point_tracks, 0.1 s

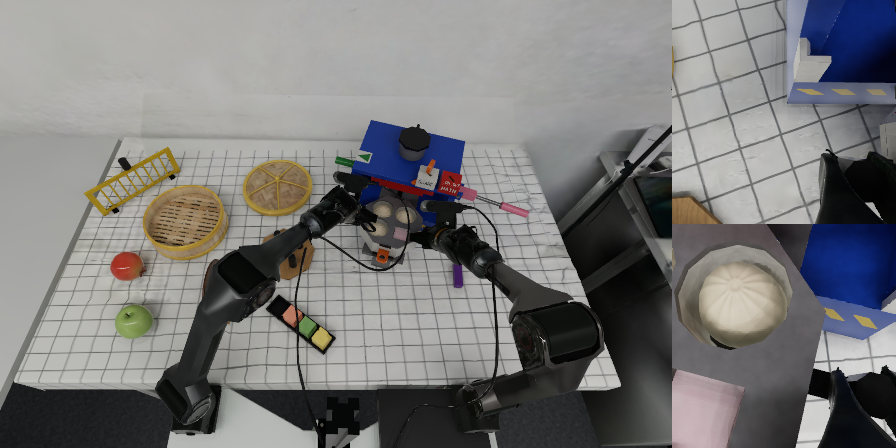R 248 32 938, 1 -3 100, 100 5 -1, 21. L 42 -26 970, 13 7 99, 95 26 -15, 20. Camera 910, 2 -55 -84
0: (445.3, 239.4, 0.818)
1: (423.7, 235.9, 0.938)
2: (439.6, 236.7, 0.938)
10: (347.2, 209.4, 0.851)
11: (359.0, 216.4, 0.967)
12: (344.6, 212.6, 0.972)

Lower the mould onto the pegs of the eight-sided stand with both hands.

0: (444.5, 242.4, 0.790)
1: (426.0, 237.9, 0.909)
2: (433.9, 238.3, 0.910)
10: (342.1, 211.3, 0.822)
11: (351.3, 216.9, 0.939)
12: (343.9, 215.0, 0.942)
